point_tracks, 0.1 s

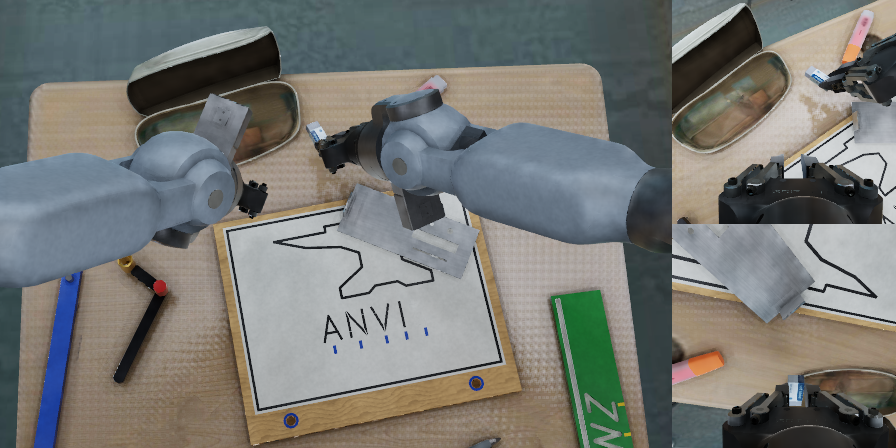R -15 -105 1335, -38 -10 92, -87 38 -32, 16. L -110 -40 1257, 12 0 99, 92 38 -11, 19. Camera 1324, 0 -29 -96
0: (362.2, 146.2, 1.225)
1: (336.8, 138.7, 1.341)
2: (312.6, 148.6, 1.329)
10: (223.4, 187.7, 1.138)
11: (260.6, 197.2, 1.255)
12: (231.4, 185.3, 1.260)

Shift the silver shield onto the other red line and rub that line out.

0: (351.5, 143.3, 1.239)
1: (317.2, 130.6, 1.348)
2: (303.3, 138.2, 1.341)
10: (222.4, 187.8, 1.138)
11: (259.6, 197.2, 1.255)
12: (230.2, 185.1, 1.259)
